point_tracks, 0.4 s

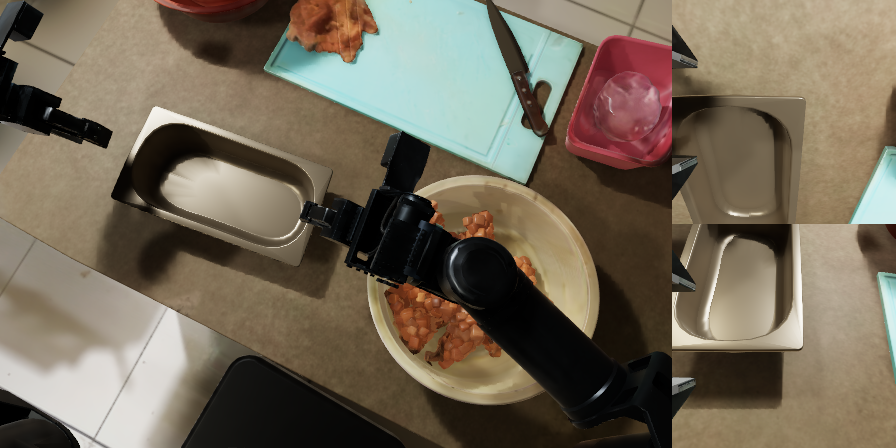R -13 -2 788, -41 -8 91, 83 38 41, 64. L -373 -133 819, 52 24 82, 81 18 -56, 64. Camera 902, 0 -25 -97
0: (364.9, 230.5, 0.679)
1: (302.7, 211.6, 0.771)
2: (350.7, 233.4, 0.806)
10: (12.2, 103.5, 0.721)
11: (107.5, 139.1, 0.796)
12: (77.2, 134.5, 0.843)

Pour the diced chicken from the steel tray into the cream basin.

0: (365.7, 230.3, 0.674)
1: (302.7, 210.8, 0.765)
2: (351.2, 232.8, 0.800)
10: (9.2, 101.9, 0.717)
11: (105.5, 137.7, 0.792)
12: (74.7, 132.7, 0.840)
